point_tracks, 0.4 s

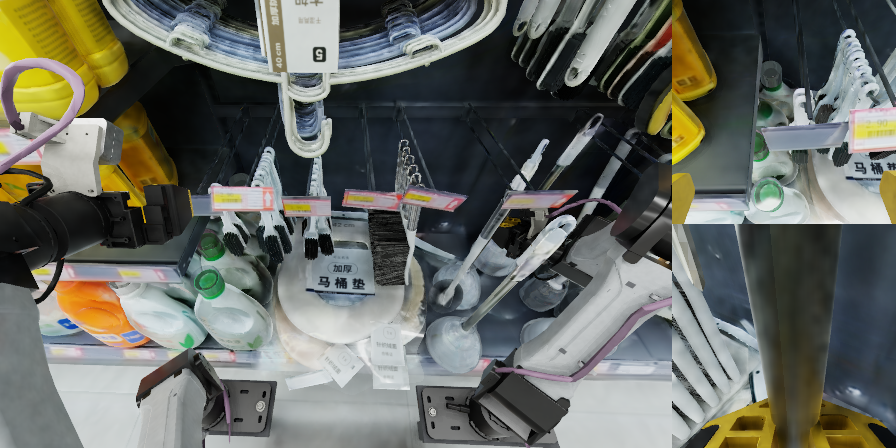R 391 1 691, -51 -47 72, 85 -37 37, 9. L -256 -31 371, 5 -30 95, 100 1 -5, 94. Camera 862, -1 -63 -77
0: (545.9, 250.8, 0.605)
1: (490.9, 226.6, 0.686)
2: (498.6, 222.1, 0.696)
10: (50.4, 229.1, 0.257)
11: (184.9, 200.7, 0.369)
12: (101.2, 199.9, 0.374)

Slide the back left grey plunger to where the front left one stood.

0: (548.7, 260.2, 0.580)
1: (493.2, 231.9, 0.661)
2: (498.8, 228.5, 0.667)
10: (50.4, 229.0, 0.257)
11: (184.9, 200.6, 0.369)
12: (101.3, 199.8, 0.374)
